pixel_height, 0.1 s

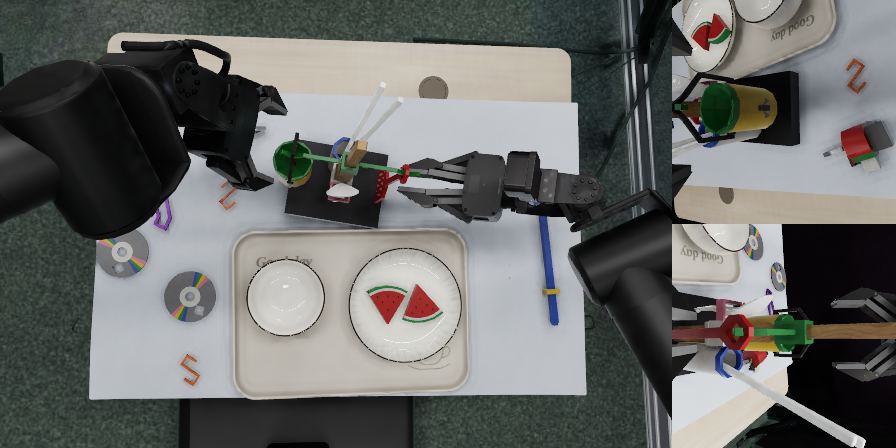R 160 710 98, -89 43 14, 16 1 99, 19. L -28 644 131, 48 87 -8, 18 -1 98, 78. Camera 867, 8 100 6, 100 -8 0

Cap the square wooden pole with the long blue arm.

R412182157500500500501 L271146223500500500501
